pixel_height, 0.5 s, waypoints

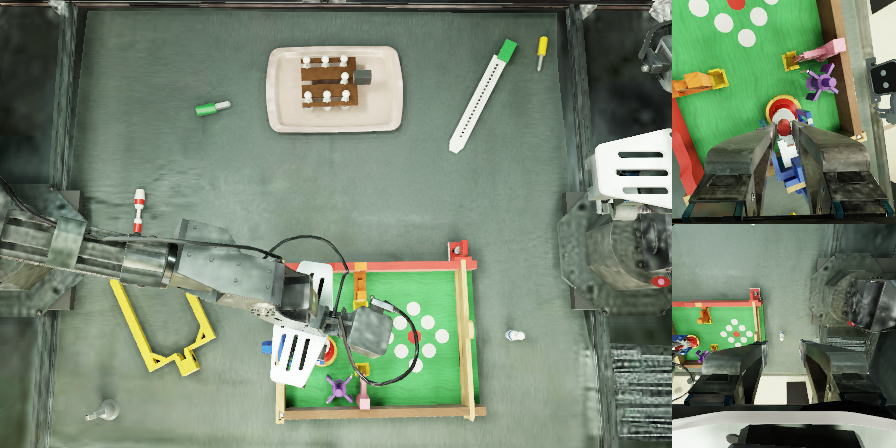R 292 520 117, 0 100 -1, 100 0 0, 29. L -9 759 -21, 25 93 -28, -23 -22 -95, 11. Camera 858, 2 98 18, 100 -2 0

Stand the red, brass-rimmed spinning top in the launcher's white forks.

R621205337500500500501 L315342100501501500489
